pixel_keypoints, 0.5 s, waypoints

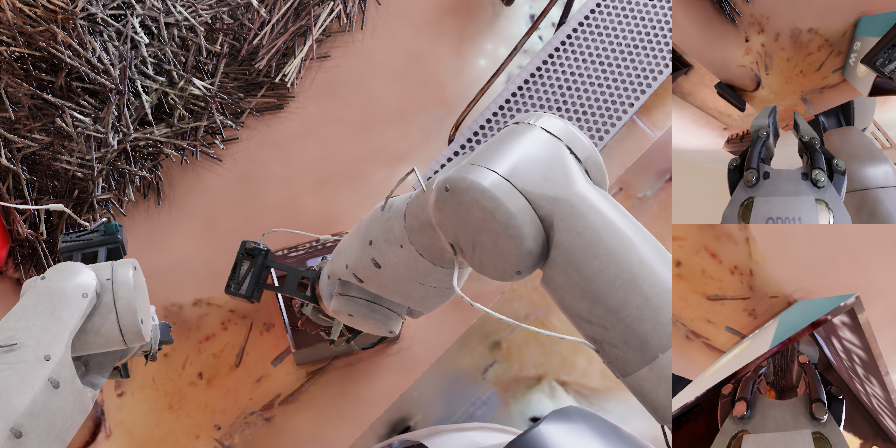R -41 92 1377, -36 13 93, 31 -92 24, 12. L -216 136 1190, 0 25 97, 98 -20 5, 19. Camera 1383, 0 -25 -97

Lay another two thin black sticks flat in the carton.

R504589466465616469473584469 L281663500322681500283694500
